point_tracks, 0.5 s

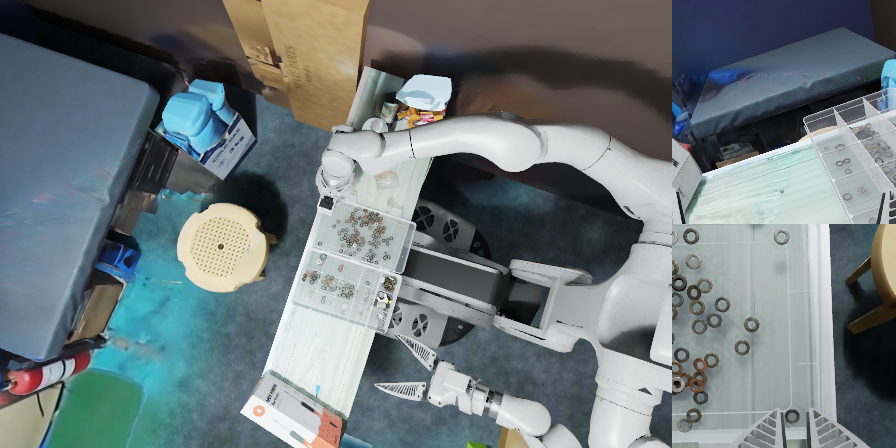R -11 -70 1249, -7 25 96, -95 -32 2, 14. L 131 339 1091, -88 -26 41, 42 -82 38, 119. Camera 1278, 0 -10 -99
0: (335.0, 184.9, 1.133)
1: (337.9, 201.2, 1.248)
2: (326.6, 197.4, 1.249)
10: (435.8, 379.9, 1.042)
11: (399.1, 334.8, 1.117)
12: (378.2, 387.6, 1.064)

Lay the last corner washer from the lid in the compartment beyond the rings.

0: (335.3, 185.0, 1.137)
1: (338.5, 201.1, 1.252)
2: (326.9, 197.4, 1.253)
